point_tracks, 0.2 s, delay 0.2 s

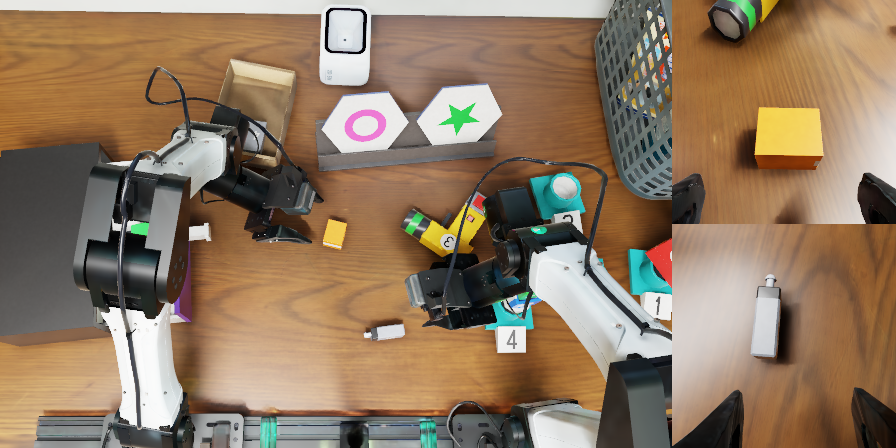R 134 122 834, -62 38 69, -22 -93 30, 49. L -44 -7 905, 79 39 47, -25 91 -33, 71. Camera 900, 2 -33 -94
0: (492.3, 281.7, 0.752)
1: (432.9, 329.5, 0.824)
2: (420.2, 284.1, 0.845)
10: (243.7, 188.2, 0.848)
11: (300.7, 245.9, 0.890)
12: (315.9, 194.4, 0.920)

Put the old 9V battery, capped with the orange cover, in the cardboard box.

0: (480.6, 286.7, 0.765)
1: (424.0, 336.9, 0.833)
2: (409.4, 292.0, 0.855)
10: (243.7, 188.3, 0.848)
11: (300.7, 246.2, 0.890)
12: (316.0, 194.1, 0.920)
